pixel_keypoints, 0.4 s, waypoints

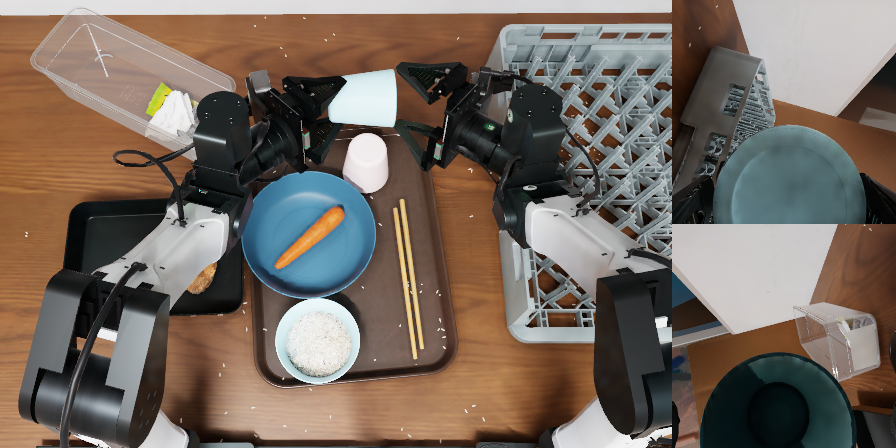R 91 -165 781, -78 -50 38, 2 58 82, 97. L 0 -161 776, 76 -53 38, -1 -59 -81, 61. Camera 889, -1 -33 -94

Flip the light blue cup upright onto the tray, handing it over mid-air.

R624366506550252504545355507 L427384500499301522500336479
